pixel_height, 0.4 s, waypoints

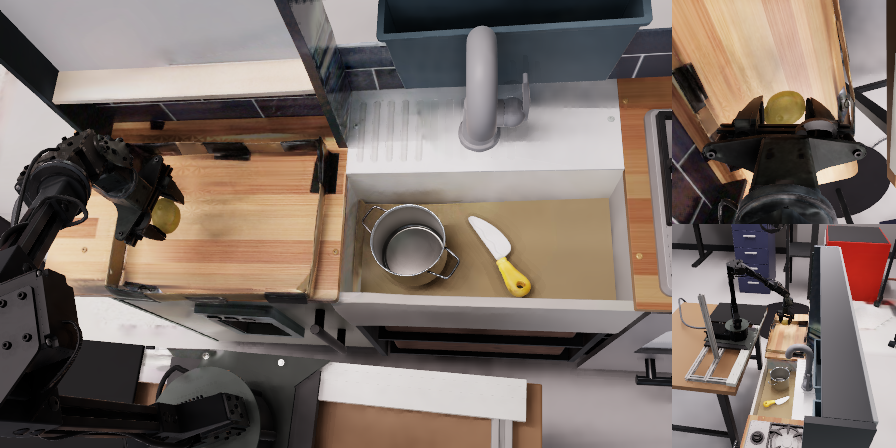R -330 622 255, 0 100 0, -37 -1 -93, 39. Camera 700, -19 92 34, 98 20 0

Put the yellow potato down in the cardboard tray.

R143224050499493500472
